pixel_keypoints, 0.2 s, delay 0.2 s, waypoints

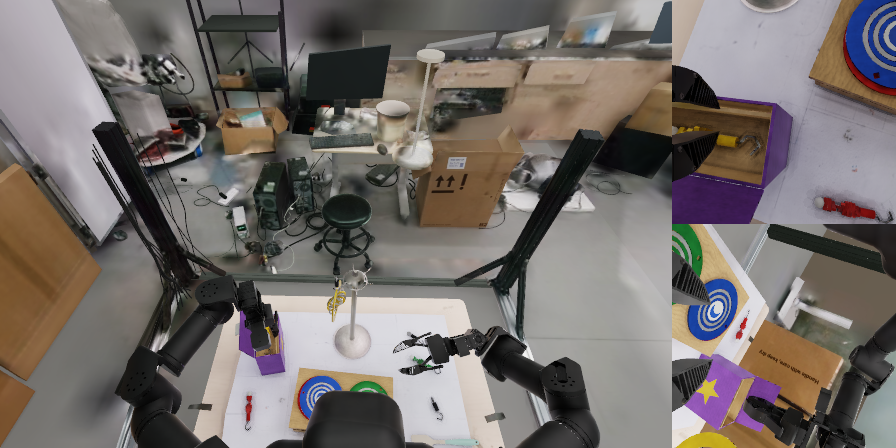R 183 404 1017, -95 30 2, -27 -91 32, 45. L -220 366 1149, 10 67 74, -95 27 -11, 19. Camera 1256, -1 -71 -71

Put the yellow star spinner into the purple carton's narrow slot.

R587672531554708508547670505 L423645489437671488448657489
